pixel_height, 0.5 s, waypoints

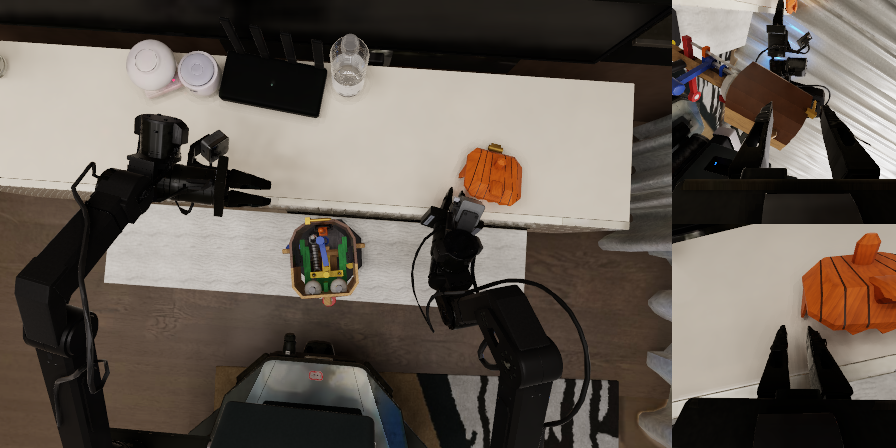R 233 826 97, 21 41 89, 96 10 -27, 16. L -119 683 82, 96 25 -11, 27 -86 42, 45. Camera 870, -1 100 5, 100 1 0

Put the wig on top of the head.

R459196036503502500501 L266195187500500500501
